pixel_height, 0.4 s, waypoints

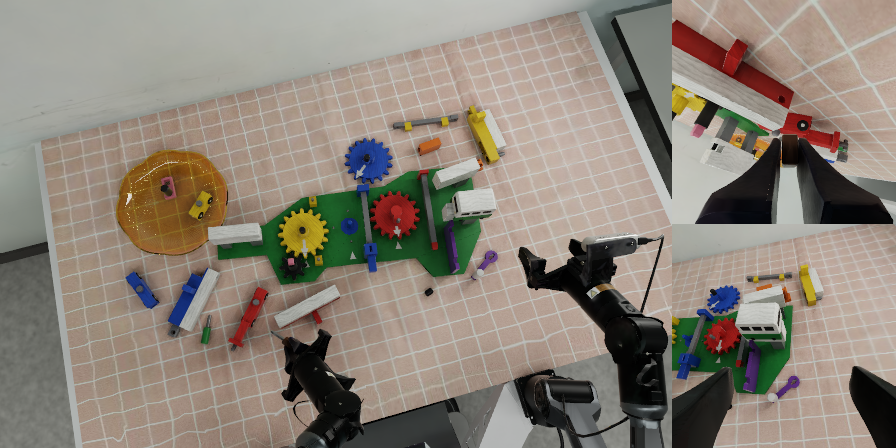R 375 922 197, -22 69 69, 97 13 18, 90. L -85 1087 39, -45 72 52, -50 28 -82, 12. Camera 1180, 0 97 26, 100 0 0

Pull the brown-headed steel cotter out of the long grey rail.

R549251257500500500499 L279359041480527526488
